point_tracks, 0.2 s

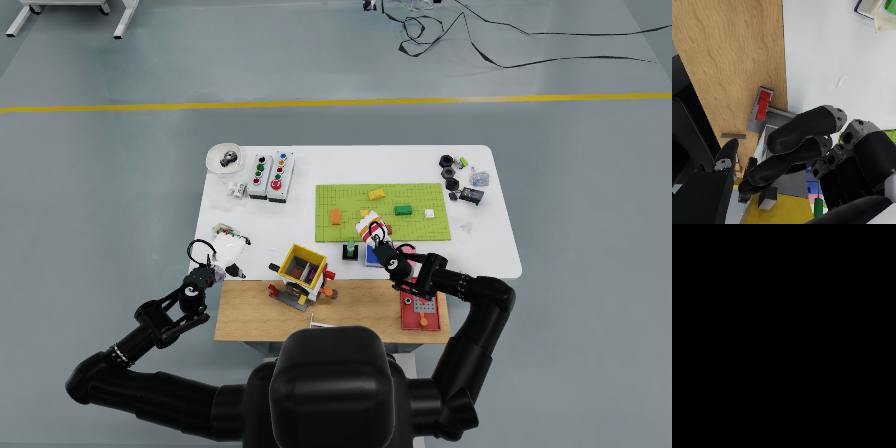R 107 35 1152, -14 35 93, -64 -74 19, 41, tips -72 107 181, -80 176 201, -69 120 145, -87 120 134, -108 124 126. L -274 110 1049, 34 43 83, 5 -89 45, 91, tips -2 116 175, -4 226 176, 17 143 132, 32 153 122, 53 161 116. Camera 1193, 0 -45 -89
0: (377.3, 221.5, 1.041)
1: (374.5, 241.5, 1.146)
2: (362.3, 227.6, 1.157)
3: (-0.072, 0.107, 0.181)
4: (-0.080, 0.176, 0.201)
5: (-0.069, 0.120, 0.145)
6: (-0.087, 0.120, 0.134)
7: (-0.108, 0.124, 0.126)
10: (220.3, 245.3, 0.949)
11: (247.9, 243.6, 1.073)
12: (241.9, 278.3, 1.024)
13: (-0.002, 0.116, 0.175)
14: (-0.004, 0.226, 0.176)
15: (0.017, 0.143, 0.132)
16: (0.032, 0.153, 0.122)
17: (0.053, 0.161, 0.116)

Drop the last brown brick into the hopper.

0: (389.8, 219.6, 1.094)
1: (383.7, 240.4, 1.197)
2: (373.8, 223.8, 1.212)
3: (-0.072, 0.108, 0.181)
10: (220.4, 245.3, 0.948)
11: (248.0, 243.2, 1.074)
12: (241.8, 278.8, 1.023)
13: (-0.002, 0.117, 0.175)
14: (-0.003, 0.225, 0.177)
